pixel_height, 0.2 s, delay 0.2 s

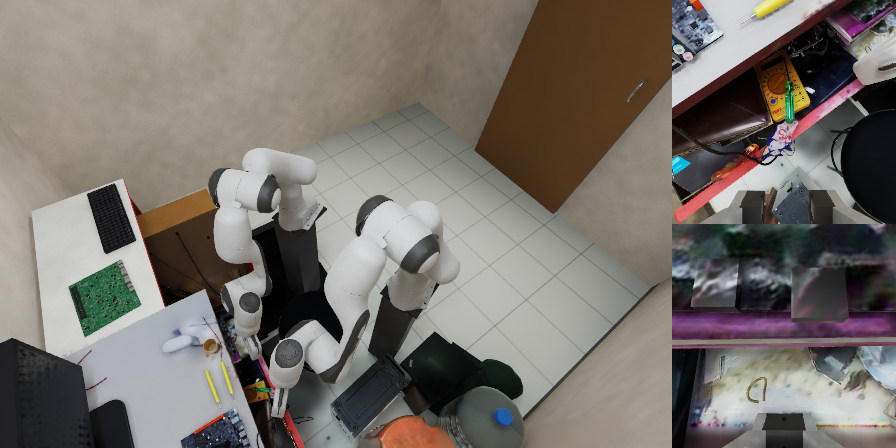R -345 1317 406, -23 96 -14, -52 0 85, 0. L -166 1146 220, -18 98 -6, 7 7 99, 24. Camera 1429, 0 81 59, 100 0 0

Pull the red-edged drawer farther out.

R256334112500500500500 L283384283500500500501
